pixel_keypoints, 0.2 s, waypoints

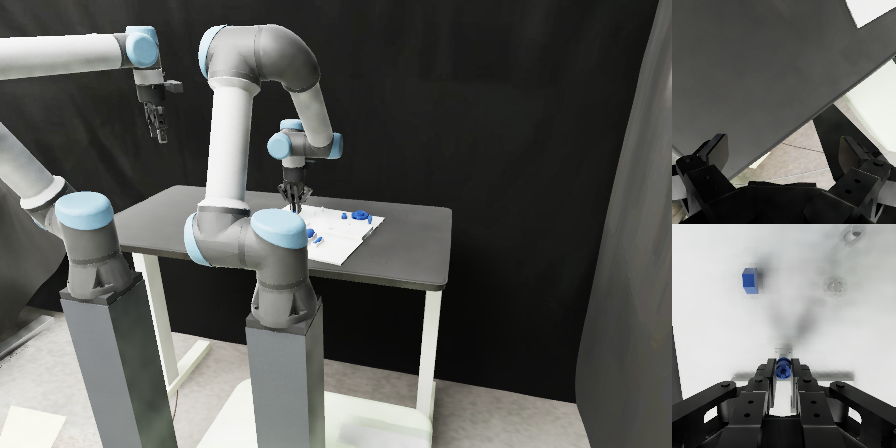R -142 -57 1533, 1 92 38, 91 16 -39, 12. L -529 -258 1304, 0 91 41, 56 34 -75, 85. Camera 585, -1 -92 -38

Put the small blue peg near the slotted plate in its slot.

R459428500457476499463478502
